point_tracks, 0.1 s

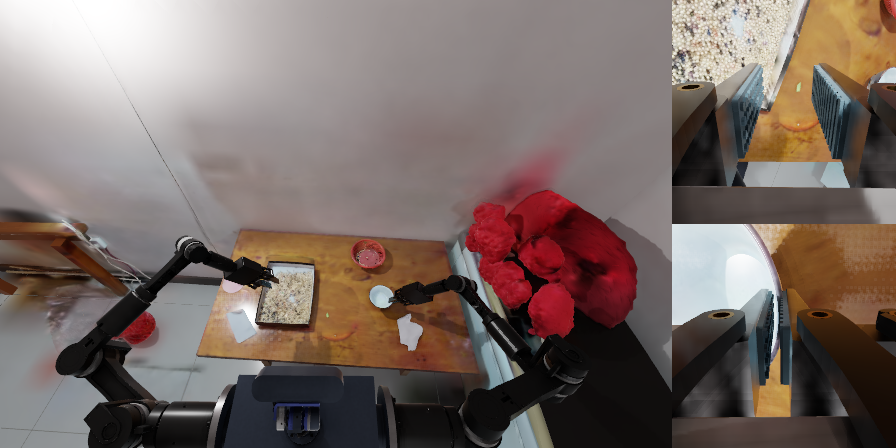R 262 356 1273, -50 40 76, 79 57 22, 4. L -255 236 1097, 47 42 77, 81 -54 -20, 29. Camera 1266, 2 -64 -77
0: (410.6, 295.4, 1.181)
1: (390.4, 299.3, 1.270)
2: (394.2, 302.0, 1.275)
10: (251.0, 274.5, 1.005)
11: (277.1, 279.8, 1.092)
12: (267.7, 285.9, 1.102)

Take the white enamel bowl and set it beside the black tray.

0: (410.5, 295.9, 1.181)
1: (390.4, 300.1, 1.270)
2: (393.6, 302.2, 1.275)
10: (251.4, 275.0, 1.005)
11: (277.6, 280.3, 1.092)
12: (268.0, 286.6, 1.103)
